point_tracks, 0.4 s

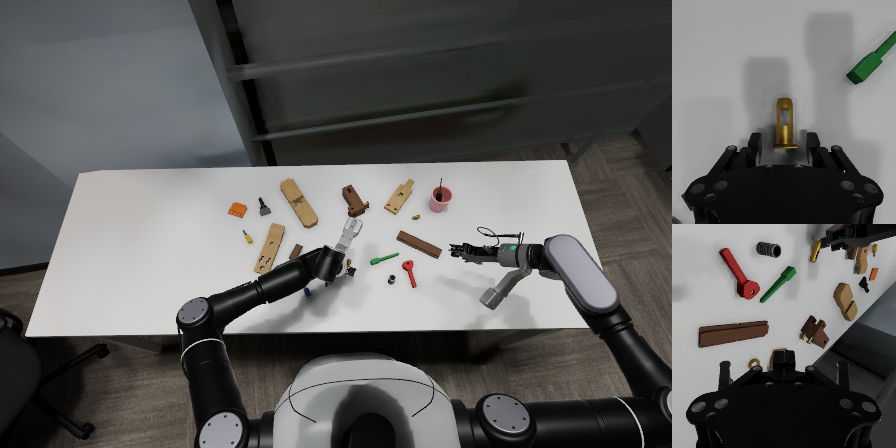R 320 79 1011, -62 3 78, -71 -42 -56, 0. L 25 134 1167, 17 13 98, 90 38 -21, 37. Camera 1159, -2 -43 -90
0: (497.5, 254.9, 0.918)
1: (456.7, 254.8, 1.017)
2: (452.7, 251.9, 1.006)
10: (337.5, 266.4, 1.050)
11: (352.2, 270.9, 1.161)
12: (335.7, 263.6, 1.173)

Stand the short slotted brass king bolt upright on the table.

10: (338.0, 267.4, 1.061)
11: (352.4, 272.0, 1.173)
12: (336.1, 264.7, 1.184)
